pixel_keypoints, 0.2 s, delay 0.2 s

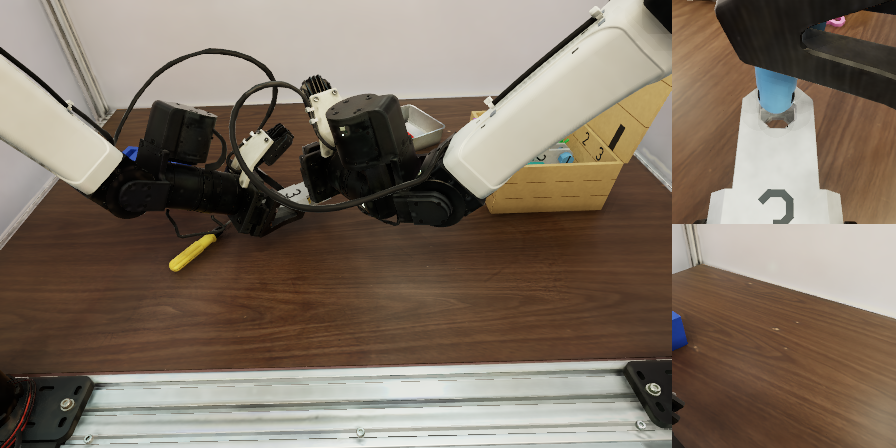R -28 -105 610, -45 -38 81, 87 -39 29, 22. L -74 -33 641, 76 9 65, 51 54 -67, 55. Camera 454, -3 -75 -66

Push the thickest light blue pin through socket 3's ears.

R520438517475408523487400511 L377451500456477522446460479
